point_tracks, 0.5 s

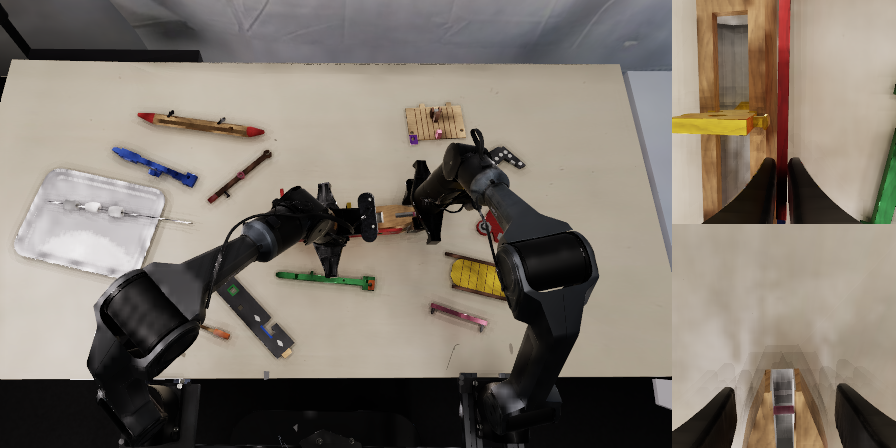R 151 -18 971, -26 37 89, 11 93 -35, 53. L 4 20 909, 22 14 96, 9 98 -17, 5. Camera 933, 2 -34 -94
0: (439.5, 189.0, 0.864)
1: (409.2, 198.5, 0.983)
2: (415.1, 232.3, 0.958)
10: (321.9, 225.8, 0.793)
11: (338.5, 241.4, 0.907)
12: (337.3, 228.3, 0.911)

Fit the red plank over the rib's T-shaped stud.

0: (438.6, 189.8, 0.866)
1: (409.6, 208.4, 0.978)
2: (412.1, 222.8, 0.967)
10: (320.9, 224.2, 0.793)
11: (337.4, 238.8, 0.907)
12: (336.2, 228.2, 0.910)
